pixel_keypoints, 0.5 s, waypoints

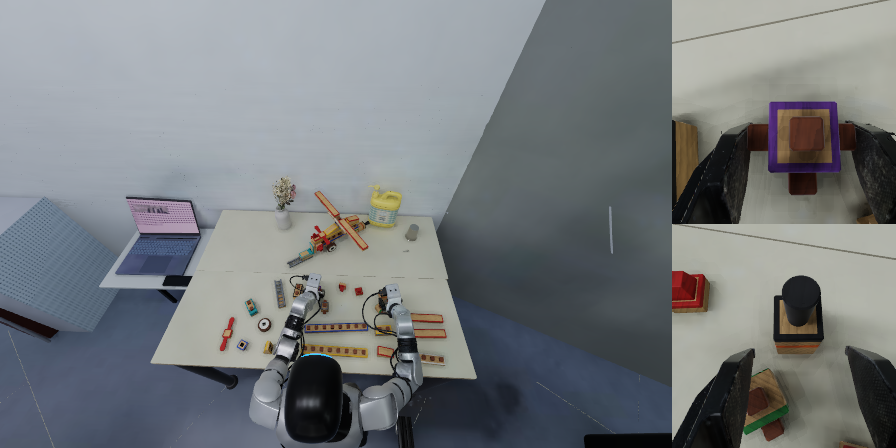R 211 309 1055, -13 -10 99, 98 -13 12, 51. L -85 292 1115, 17 0 99, 97 19 -16, 53. Camera 1066, -1 -65 -76

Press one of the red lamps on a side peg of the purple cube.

R561629500541612499559608501 L468622457480611464473608459
